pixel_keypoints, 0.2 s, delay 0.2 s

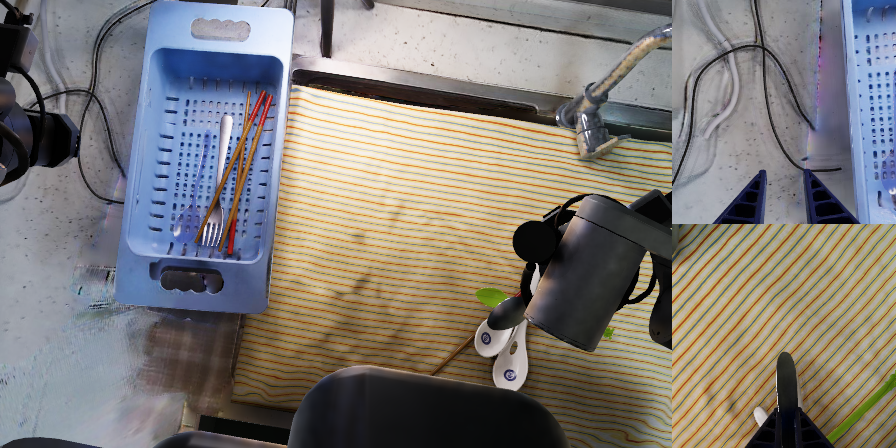R 285 45 978, 29 -3 96, 55 82 -15, 10. L -321 -101 943, 5 -17 98, 99 15 -3, 24. Camera 1056, 0 -20 -98

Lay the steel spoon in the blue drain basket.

R721563496717533495728554498 L171379500239371500197362500
